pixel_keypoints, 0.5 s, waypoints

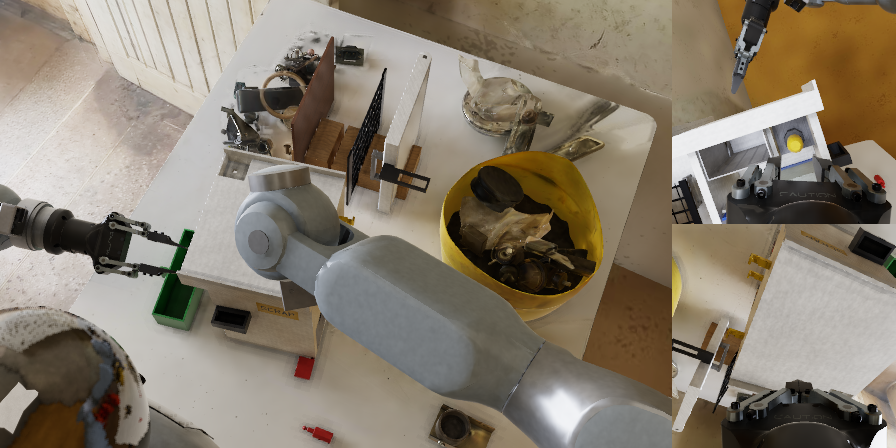R -70 -31 968, -10 -13 99, -99 15 -8, 0. L -230 51 1050, 97 22 -10, -23 97 -12, 36. Camera 1156, 0 -46 -89

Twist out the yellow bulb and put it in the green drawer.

R451512525455491522440496522 L265525500338582500347522500
